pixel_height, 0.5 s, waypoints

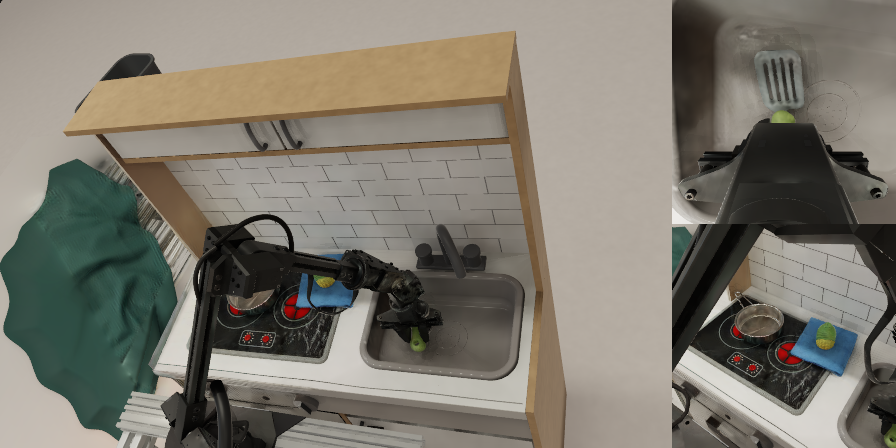R -162 878 530, 1 100 1, 99 -1 -13, 23. Camera 913, -24 72 65, 95 32 0

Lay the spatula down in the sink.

R420339017500501499512
